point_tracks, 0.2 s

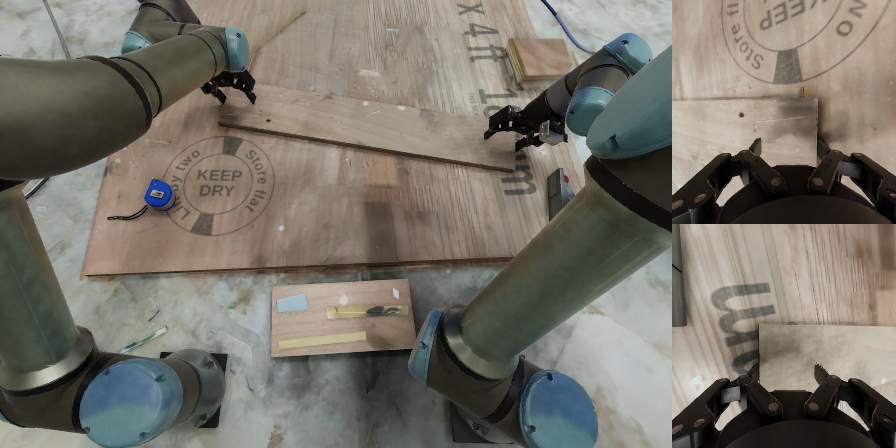R 424 -211 869, -31 29 90, -93 -28 -24, 88. L -261 -333 908, 30 40 87, -94 -6 35, 87. Camera 750, 1 -36 -93
0: (539.0, 115.9, 0.760)
1: (515.8, 149.5, 0.882)
2: (482.0, 135.6, 0.856)
10: (212.7, 65.6, 0.804)
11: (223.8, 102.7, 0.926)
12: (256.8, 100.0, 0.889)

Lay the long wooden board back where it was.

0: (538.6, 114.3, 0.757)
1: (515.3, 148.2, 0.879)
2: (481.4, 134.3, 0.853)
10: (213.4, 64.8, 0.800)
11: (224.3, 102.2, 0.923)
12: (257.7, 99.4, 0.886)
